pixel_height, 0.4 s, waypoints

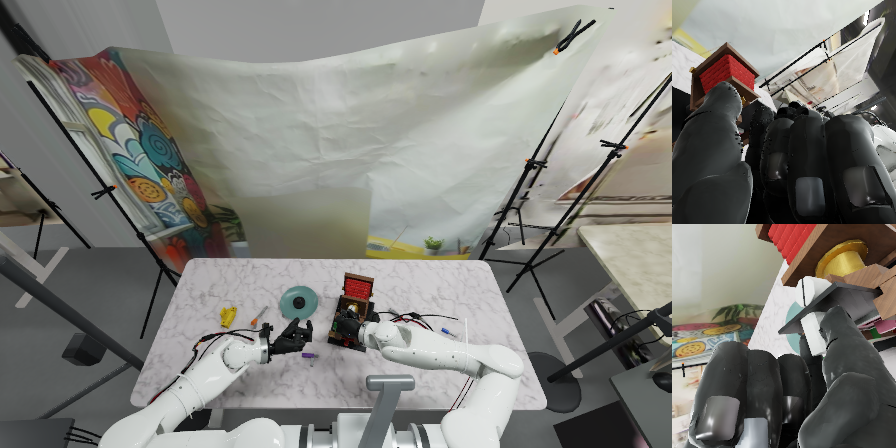R 54 1075 523, 13 86 50, 97 0 -24, 13, tips 25 -142 204, 33 -148 187, 12 -122 113, 25 -126 115, 25 -115 98. L -110 1006 476, 22 25 94, 97 -1 -23, 25, tips -13 151 189, -2 173 194, -9 130 109, -4 127 98, 8 126 85. Camera 1320, 0 73 69, 100 -1 0

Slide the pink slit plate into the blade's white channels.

R349320233500500500487t499500500i500500500r500500500l500500500 L303322313500500500503t501500500i500500500
